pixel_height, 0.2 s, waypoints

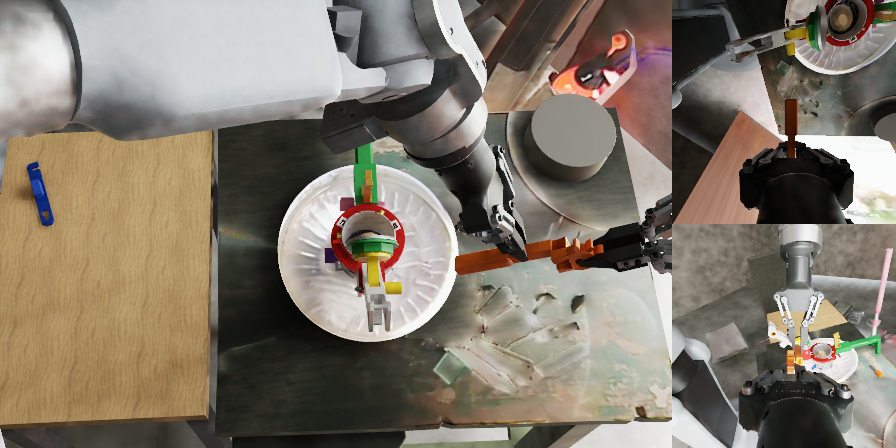R 236 695 304, -85 53 -1, 13 21 97, 12. L 179 724 322, 49 84 -21, 13 16 98, 12. Camera 959, 0 90 44, 100 0 0

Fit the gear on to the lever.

R589255264500500500488 L520253234500500500488
